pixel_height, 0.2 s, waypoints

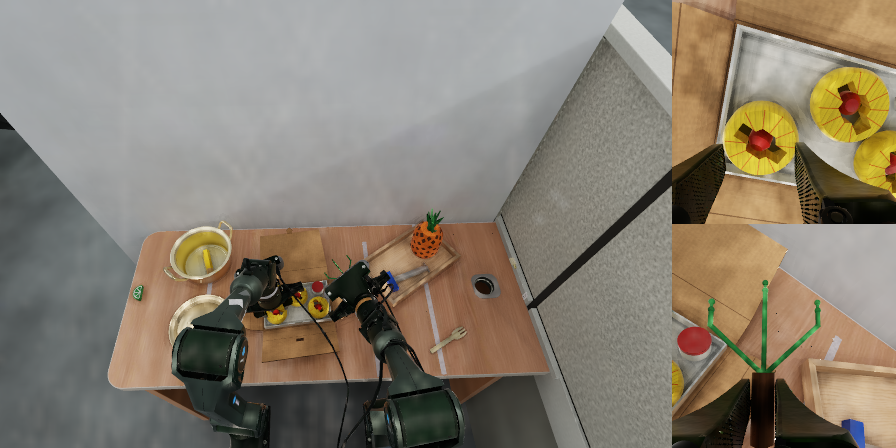R 40 899 425, -23 66 72, 79 -31 53, 14. L -155 949 381, 3 100 5, 92 -4 39, 45. Camera 1001, 0 83 56, 100 0 0

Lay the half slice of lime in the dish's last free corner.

R342282099494494495495 L268307070500502501501
